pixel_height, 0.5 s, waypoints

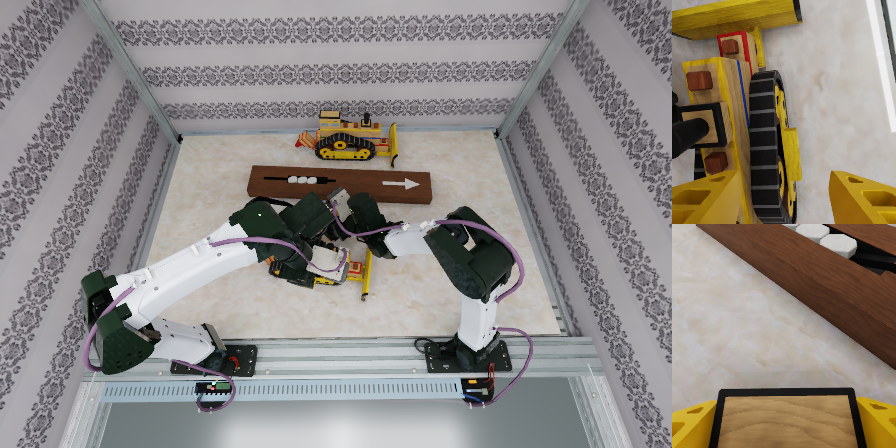R -19 803 479, -59 55 59, 72 3 69, 63. L -57 673 268, 27 96 8, -27 15 -95, 44. Camera 848, -1 87 49, 100 1 0

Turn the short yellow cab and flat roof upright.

R334213049509503501459 L314268175499500500501
